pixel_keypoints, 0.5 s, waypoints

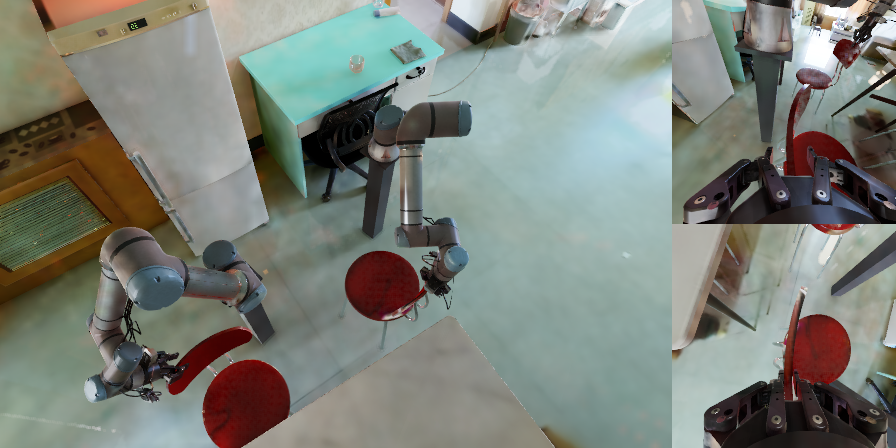R 370 246 1597, -9 44 89, -73 -64 24, 17. L -555 492 1443, 48 4 88, 77 47 -44, 57. Camera 1455, 0 -51 -86

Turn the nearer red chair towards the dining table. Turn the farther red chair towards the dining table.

R598597485591612488588606486 L299670524334677512333663502
